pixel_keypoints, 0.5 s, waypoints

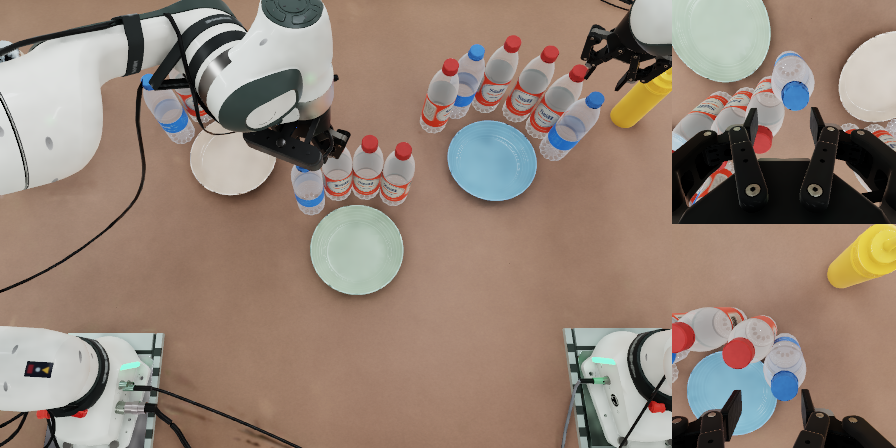R 490 -265 902, 1 33 94, 89 43 -16, 55. L -45 -130 882, 1 33 95, -92 -36 13, 54. Camera 1048, -2 -31 -95

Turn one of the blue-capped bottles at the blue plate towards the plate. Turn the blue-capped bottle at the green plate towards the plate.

R804234509749287507786310509 L460346497446387499487408498
